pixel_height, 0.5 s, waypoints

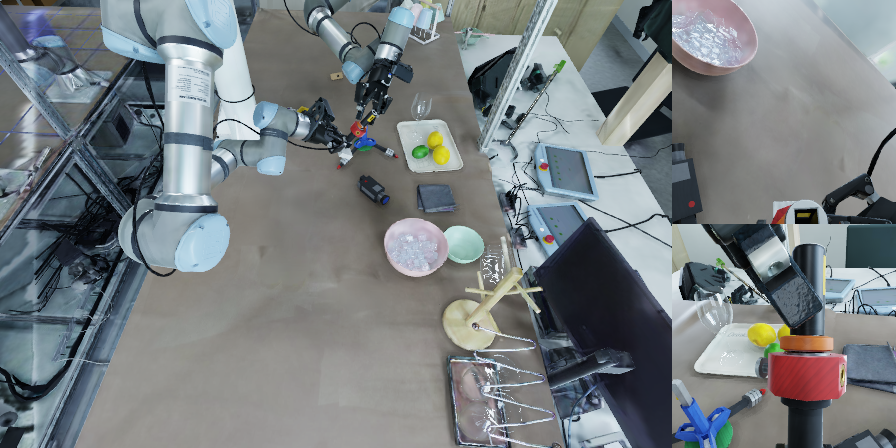R 34 783 891, 76 57 30, 29 11 -95, 27. L 92 703 903, -33 71 -62, -76 -59 -26, 50. Camera 1009, 0 82 58, 100 0 0

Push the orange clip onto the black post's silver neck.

R351128250553518515473 L361090278483499456501
